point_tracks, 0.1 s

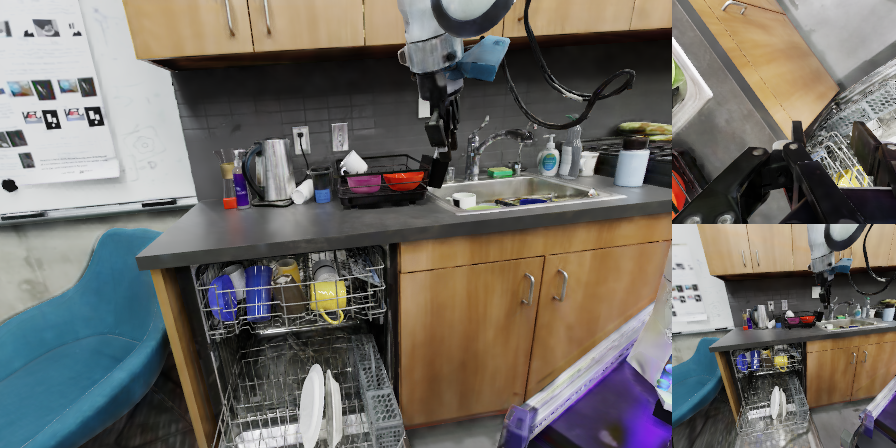R 223 -146 641, 31 76 57, -48 64 -60, 39. Camera 306, -7 -95 -32
0: (440.6, 90.0, 0.573)
1: (452.3, 143.0, 0.659)
2: (444.1, 158.2, 0.623)

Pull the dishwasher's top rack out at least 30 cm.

0: (403.8, 131.6, 0.592)
1: (415.5, 172.7, 0.690)
2: (408.8, 191.5, 0.656)
